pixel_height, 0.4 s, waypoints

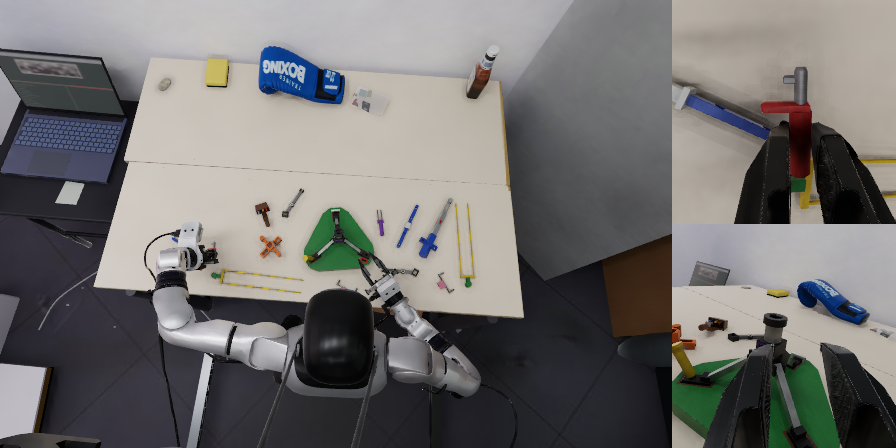R 90 958 243, -57 -12 81, 82 -18 55, 27. L -326 1028 273, 24 91 35, 97 -26 0, 11. Camera 1079, 1 94 33, 100 -1 0

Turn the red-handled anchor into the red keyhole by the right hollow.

R365254186539501499501 L260237084527524459489
